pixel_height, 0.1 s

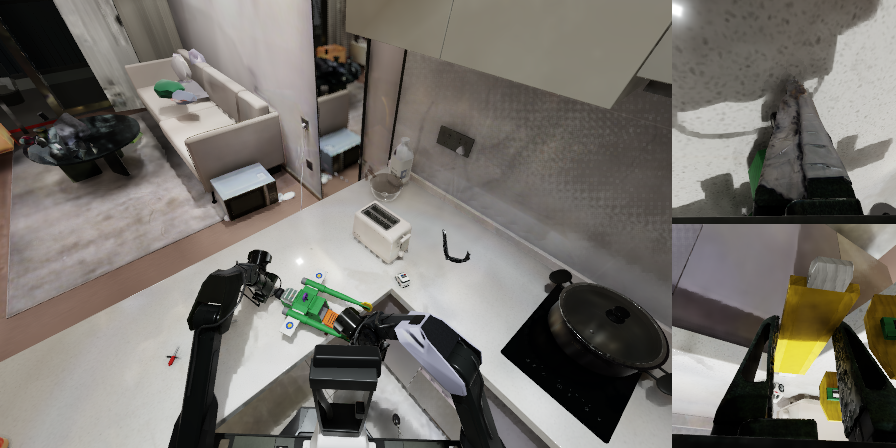R 99 884 332, 12 95 28, -92 0 39, 30. L -241 933 552, 14 94 31, 39 -34 85, 0. Camera 966, 0 72 70, 100 0 0

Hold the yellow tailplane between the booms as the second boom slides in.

R369348070500500499487
